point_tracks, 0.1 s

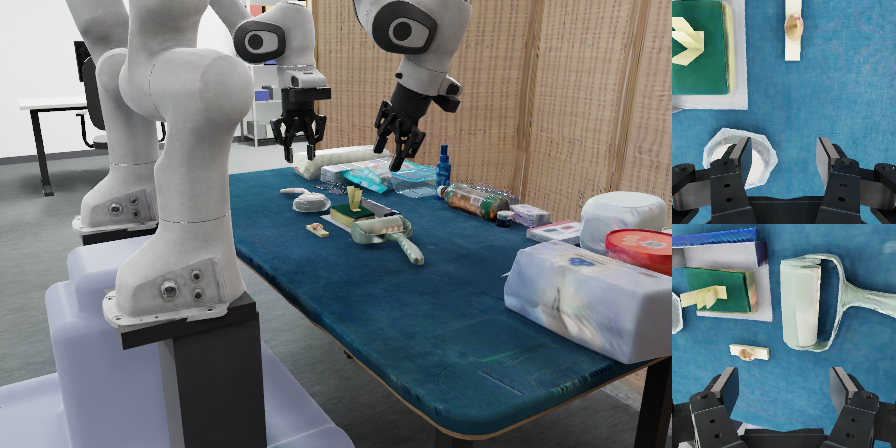R 104 -138 1152, -31 80 52, 40 61 -69, 62. L -84 -164 1334, 2 95 31, -87 17 -46, 45. Camera 411, -1 -95 -30
0: (409.6, 102.6, 1.090)
1: (378.0, 145.8, 1.180)
2: (396.6, 166.9, 1.124)
10: (297.9, 102.7, 1.298)
11: (287.5, 156.1, 1.319)
12: (312.5, 153.0, 1.349)

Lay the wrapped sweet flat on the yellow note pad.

0: (409.5, 102.7, 1.090)
1: (377.9, 145.8, 1.180)
2: (396.4, 167.0, 1.124)
10: (296.2, 99.1, 1.304)
11: (285.6, 152.3, 1.326)
12: (310.5, 149.5, 1.356)
